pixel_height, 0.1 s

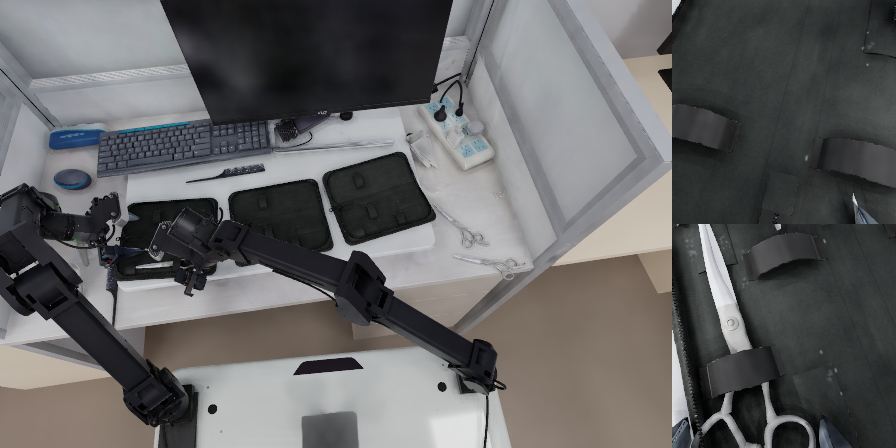R -332 843 338, -58 80 12, 21 0 98, 61. L -474 844 408, 64 73 24, 35 0 -93, 88. Camera 917, -1 89 46, 100 1 0

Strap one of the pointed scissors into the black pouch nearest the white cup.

R192262075500500499509 L137238058497502505501
